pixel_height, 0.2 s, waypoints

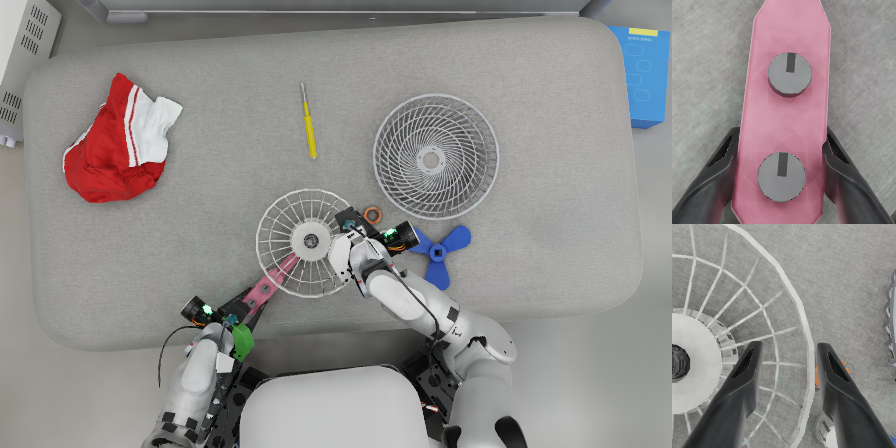R 31 1052 60, -26 73 64, 89 -8 46, 25. L -135 1163 -76, 50 62 61, 78 -2 -63, 33. Camera 1167, 1 100 5, 100 -1 0

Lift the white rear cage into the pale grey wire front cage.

R351219115500500500499 L254298003500505500489
